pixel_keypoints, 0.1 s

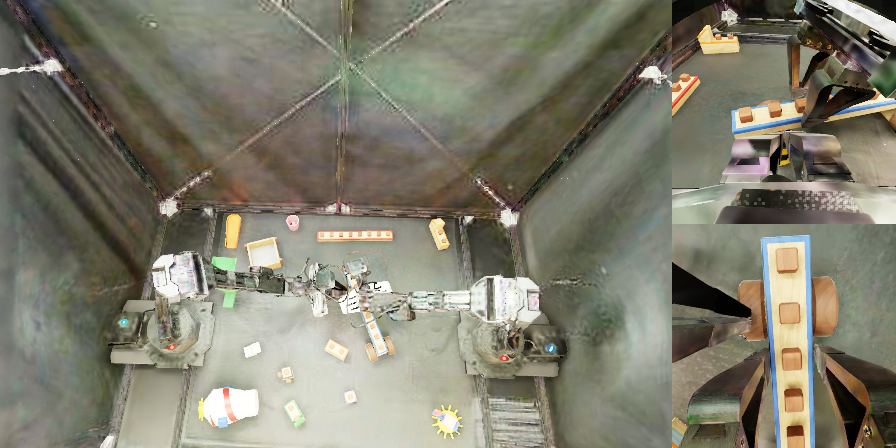R 74 222 1210, -10 12 99, 94 -33 14, 31. L 27 205 1215, 87 13 48, 10 89 -44, 0. Camera 1244, 2 -44 -90

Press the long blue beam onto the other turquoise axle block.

R532612505521611506528608502 L474597500
